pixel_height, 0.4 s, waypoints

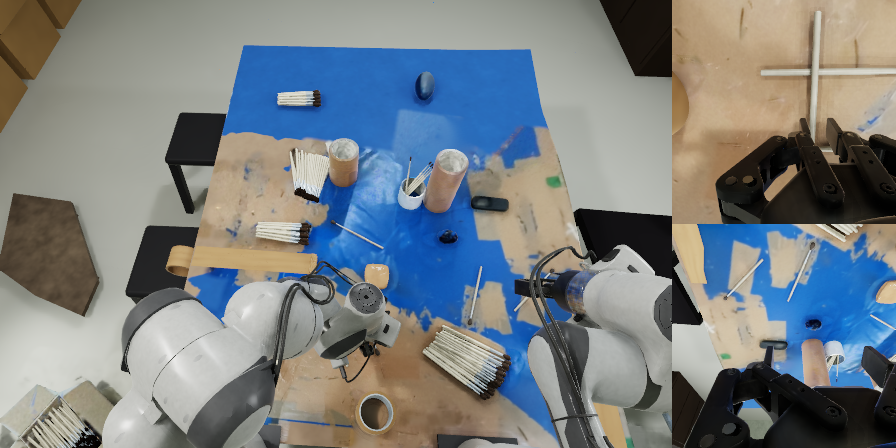R 415 759 284, 3 89 45, -100 2 3, 88. L 59 1108 258, 0 100 0, -30 0 95, 24. Camera 1140, 0 87 49, 100 0 0

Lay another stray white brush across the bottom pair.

L358310081500522502499
